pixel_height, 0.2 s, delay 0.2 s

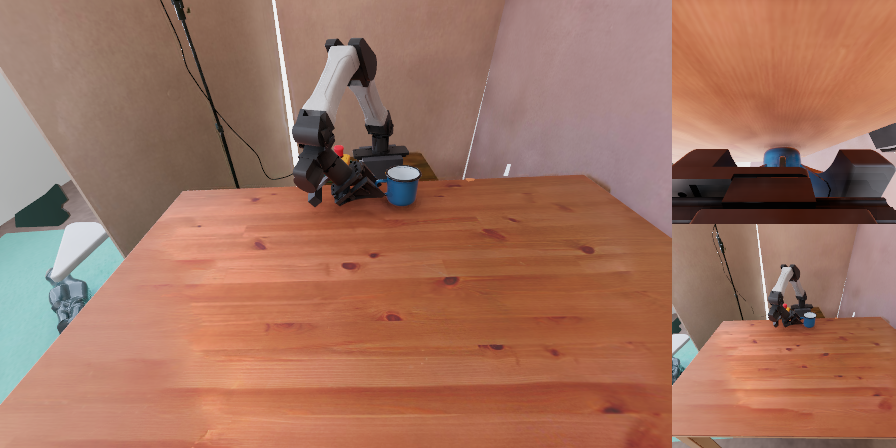R 92 375 657, 64 77 5, -4 -3 100, 50. Camera 419, -4 59 80, 100 6 0

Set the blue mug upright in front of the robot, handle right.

R370172093482500502499
